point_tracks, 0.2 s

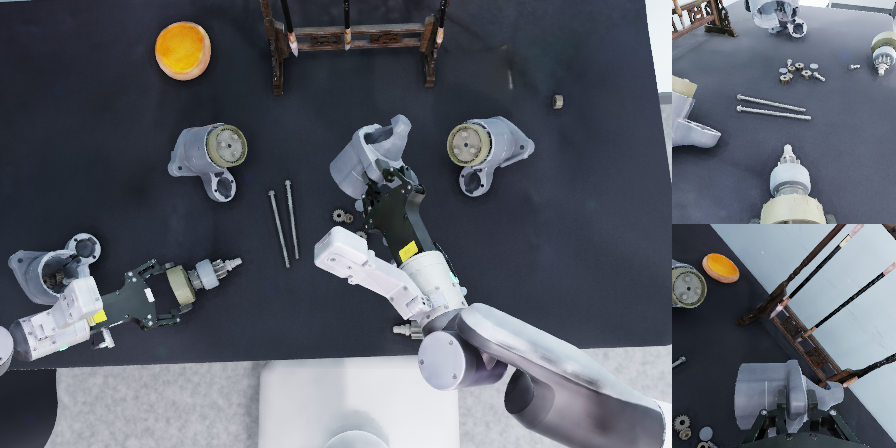R 53 -62 691, -32 -80 51, 60 -58 -55, 19. L -254 101 838, 75 -25 61, 43 89 -17, 63. Camera 868, -4 -16 -99
0: (413.9, 253.3, 0.630)
1: (367.9, 185.3, 0.702)
2: (387.6, 166.0, 0.680)
10: (94.1, 316.0, 0.764)
11: (183.3, 313.1, 0.831)
12: (163.1, 264.9, 0.845)

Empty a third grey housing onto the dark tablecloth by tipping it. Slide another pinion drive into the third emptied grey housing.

0: (428.1, 233.7, 0.605)
1: (383.5, 159.0, 0.669)
2: (395.3, 149.1, 0.660)
10: (94.4, 315.9, 0.764)
11: (178.6, 301.0, 0.834)
12: (168.5, 276.8, 0.841)
